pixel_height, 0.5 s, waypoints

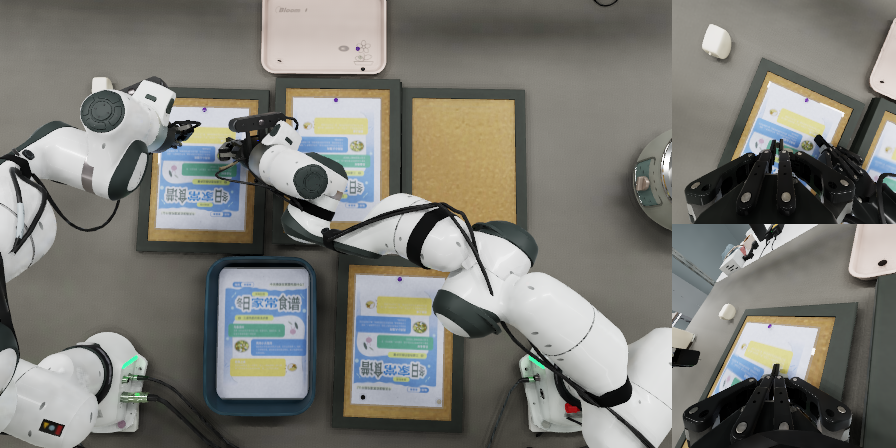R -249 1239 309, -59 70 39, 81 50 31, 0. L -353 1157 288, 2 99 11, 92 -6 38, 9. Camera 1267, 0 100 9, 100 0 0

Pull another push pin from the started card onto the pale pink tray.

R231144018500500499499 L180110115503503495491
